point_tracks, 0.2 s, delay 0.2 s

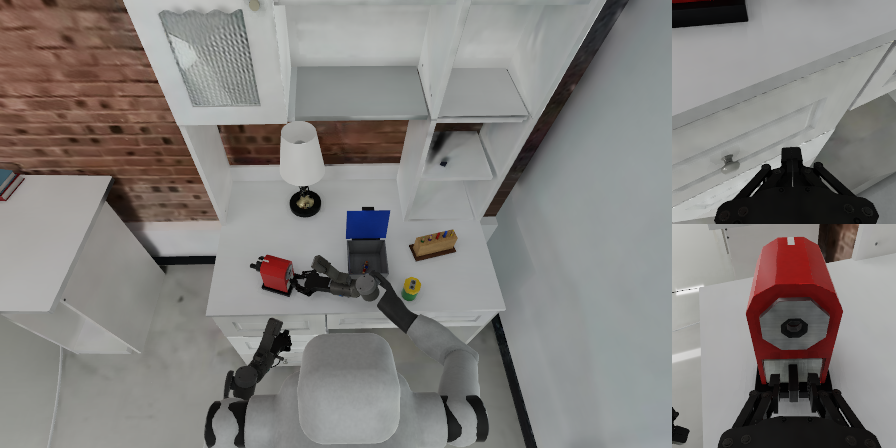R -133 193 1254, -90 -3 44, 30 -78 55, 26. L -168 370 1265, 33 -29 90, 91 34 -22, 0. Camera 1195, 1 -57 -82
0: (328.2, 284.7, 1.201)
1: (294.2, 286.9, 1.241)
2: (299.0, 275.2, 1.266)
10: (269.6, 353.7, 1.157)
11: (289.3, 333.7, 1.263)
12: (284.1, 331.3, 1.268)

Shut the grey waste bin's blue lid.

0: (340.9, 282.7, 1.164)
1: (305.5, 284.8, 1.205)
2: (310.6, 272.3, 1.231)
10: (268.8, 351.4, 1.141)
11: (292.4, 332.0, 1.240)
12: (287.5, 329.1, 1.246)
